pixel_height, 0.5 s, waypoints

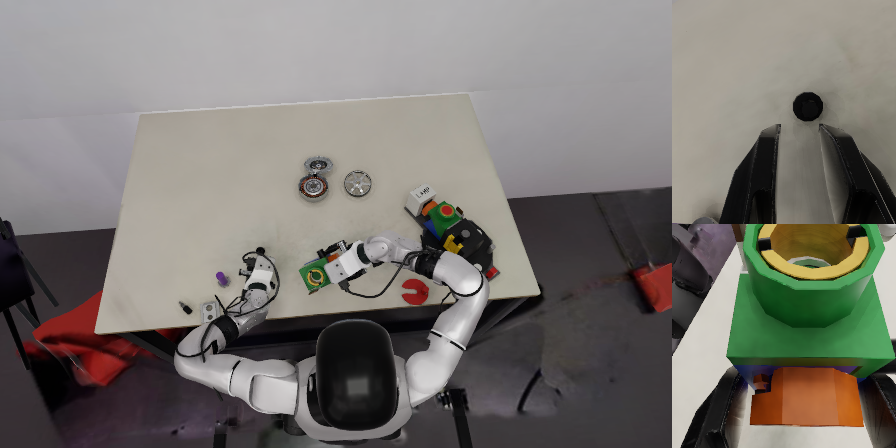R -8 899 394, -70 72 3, -45 -46 76, 63. L -211 996 450, -14 41 90, 92 39 -3, 22. Camera 1049, 0 87 50, 100 0 0

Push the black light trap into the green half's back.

R332266150500500500485 L258259054500498500500
